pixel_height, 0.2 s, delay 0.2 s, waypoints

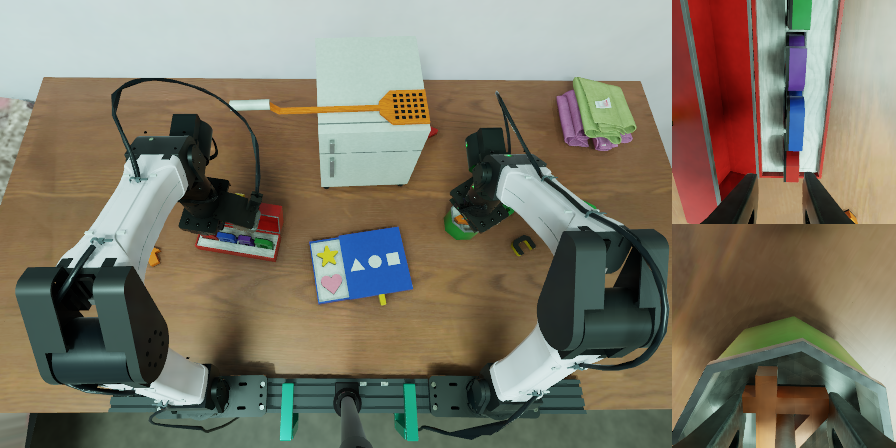R 302 742 292, 17 98 10, 51 0 -86, 37. L -222 682 254, 0 100 0, -16 0 -99, 22. Camera 794, 1 94 34, 100 -1 0

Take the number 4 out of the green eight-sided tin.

R473211069500500500494 L219221112500500500501
